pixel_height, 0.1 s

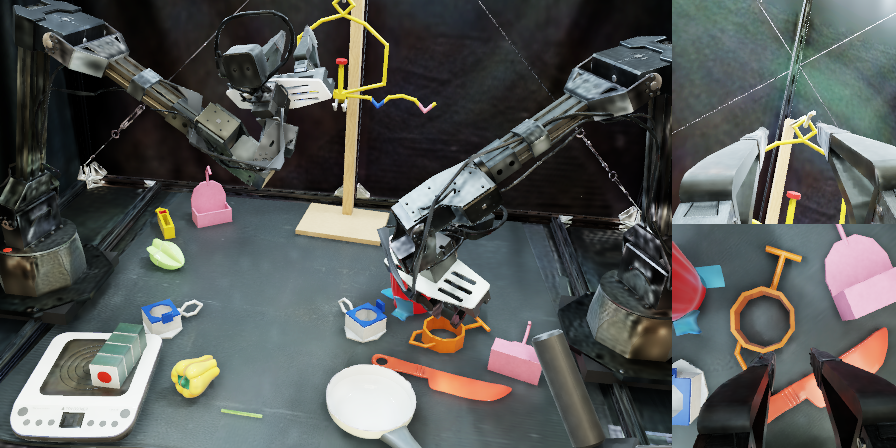R 180 542 735, 37 87 34, 68 0 -73, 25. L -53 195 934, 14 -66 74, 89 -24 -38, 36. Camera 618, 2 47 88, 100 -4 0

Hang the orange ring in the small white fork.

R451318073500502499499 L295036422500500500501
